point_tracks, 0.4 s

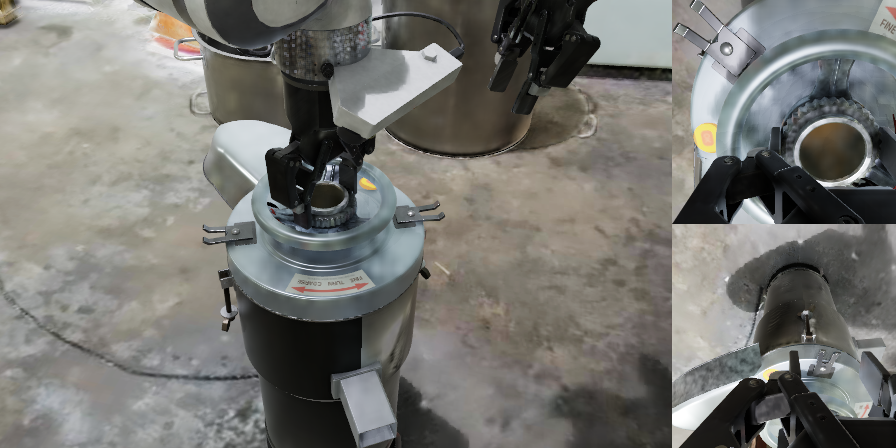R 188 -140 703, -27 79 56, 32 62 -72, 48. L -10 -20 709, 1 77 64, -65 49 -58, 71. Camera 428, -1 -76 -66
0: (563.6, -17.4, 0.637)
1: (496.0, 79.0, 0.728)
2: (528.4, 109.2, 0.679)
10: (323.7, 107.5, 0.631)
11: (297.3, 226.3, 0.682)
12: (353.1, 185.7, 0.735)

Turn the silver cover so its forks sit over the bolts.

0: (563.8, -17.4, 0.636)
1: (496.0, 79.0, 0.727)
2: (528.4, 109.1, 0.679)
10: (324.1, 79.1, 0.612)
11: (313.9, 195.1, 0.674)
12: (339.1, 169.3, 0.707)
